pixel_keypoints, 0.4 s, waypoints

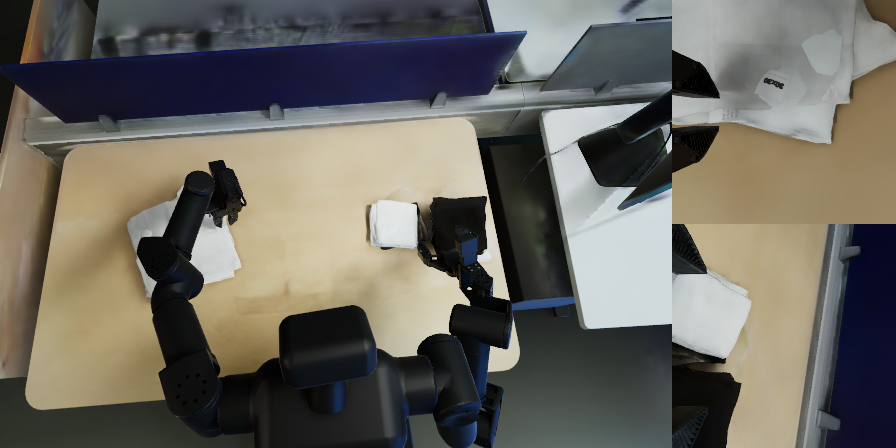R 289 20 1123, -27 -57 78, 94 -33 8, 108. L -370 -7 1306, -29 41 86, 87 -25 41, 28. Camera 1302, -1 -31 -95

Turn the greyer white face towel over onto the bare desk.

L392478503395499501384504504
